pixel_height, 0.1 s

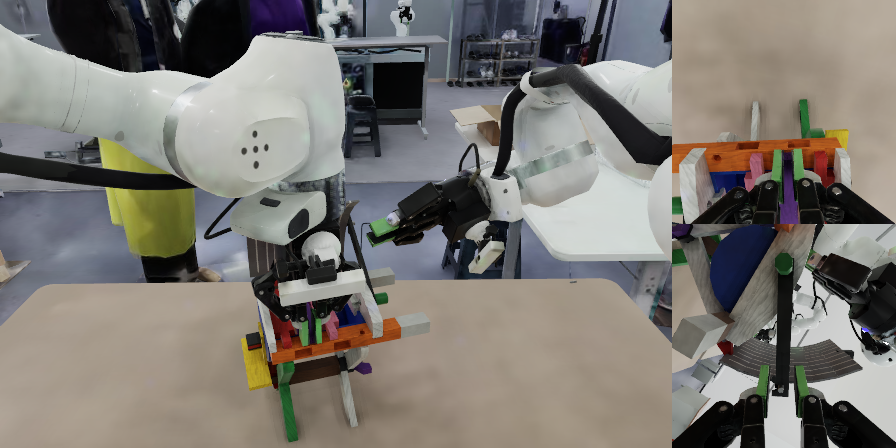R 55 333 655, -89 16 -42, 10 -84 -53, 25. L -39 386 494, -1 100 0, -96 0 -27, 10. Camera 567, -1 44 90, 100 2 0

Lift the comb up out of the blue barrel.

R378233234500500500499 L311332181500499500490
